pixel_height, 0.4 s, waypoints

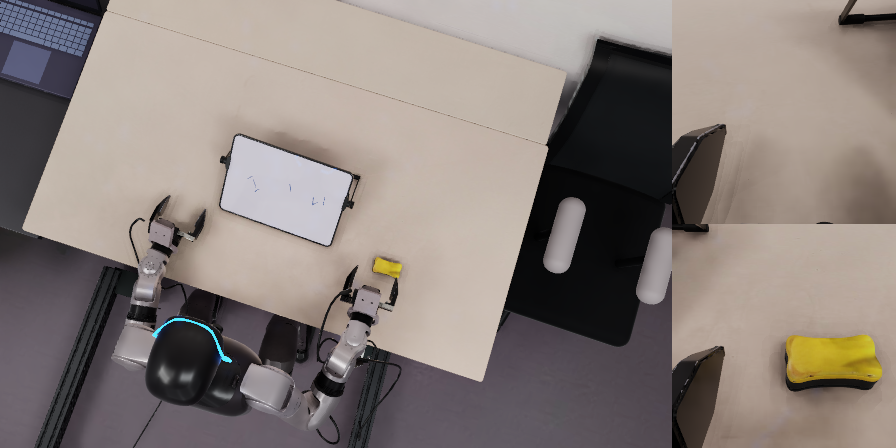R 89 1431 62, 30 40 86, 95 -6 -30, 86. L -360 1468 228, 37 24 90, 92 4 -39, 86. Camera 1499, 0 99 13, 100 0 0

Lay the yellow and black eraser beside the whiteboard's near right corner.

R386279062490498511500
